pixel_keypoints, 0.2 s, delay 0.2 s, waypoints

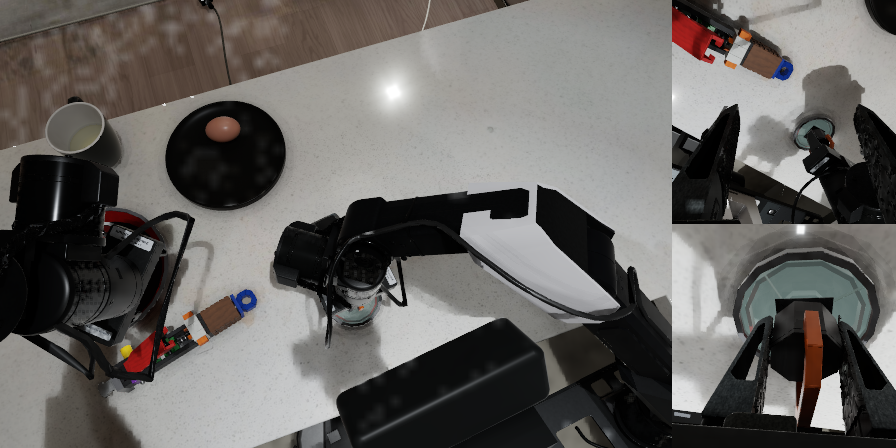R 26 107 690, -1 32 95, 91 -39 14, 36. L -206 64 502, -1 10 100, 38 -92 9, 66. Camera 718, 0 -32 -95

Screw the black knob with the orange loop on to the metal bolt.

R523581503513601510524609495 L256593501330532502296646500
